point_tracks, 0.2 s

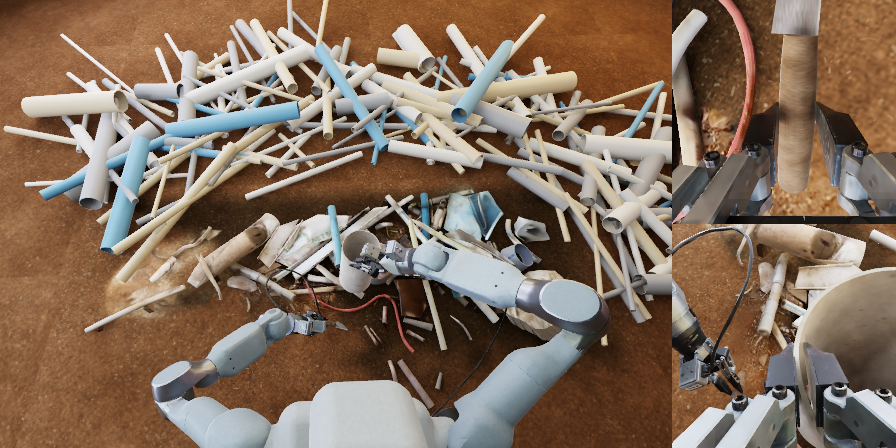R 52 131 1197, -69 11 72, 32 -84 44, 8. L -40 393 1458, 55 19 81, -11 98 -16, 23. Camera 1576, 1 -45 -89
0: (380.4, 262.7, 1.111)
1: (350.7, 267.9, 1.191)
2: (353.2, 260.4, 1.203)
10: (307.5, 323.6, 1.361)
11: (325.4, 328.3, 1.455)
12: (326.6, 317.3, 1.462)

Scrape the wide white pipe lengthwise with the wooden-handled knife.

0: (391.6, 250.4, 1.127)
1: (362.1, 253.8, 1.211)
2: (364.1, 248.6, 1.219)
10: (313.4, 331.6, 1.349)
11: (326.6, 334.9, 1.451)
12: (327.8, 329.8, 1.455)
